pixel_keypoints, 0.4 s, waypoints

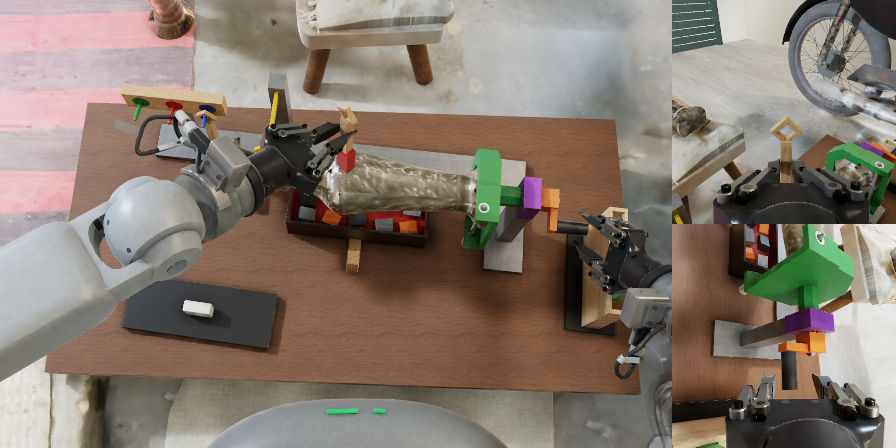R 351 9 1009, -23 -39 89, 9 -92 -38, 42. L 14 -118 889, 66 -42 62, 67 71 -23, 12. Camera 1289, 0 -31 -95

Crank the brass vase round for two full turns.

R783558524734513514736495530 L446421516518377516507361513
